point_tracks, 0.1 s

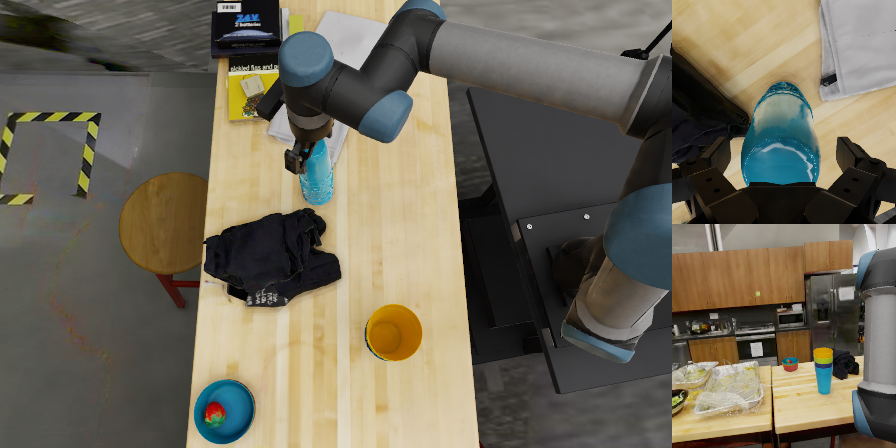R -43 -142 899, 0 30 96, 54 -81 25, 85. Camera 1026, 0 -30 -96
0: (310.8, 120.2, 0.784)
1: (299.0, 172.4, 0.886)
2: (328.4, 131.3, 0.912)

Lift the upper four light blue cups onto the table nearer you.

0: (310.6, 121.8, 0.788)
1: (304.6, 165.6, 0.894)
2: (322.7, 140.3, 0.910)
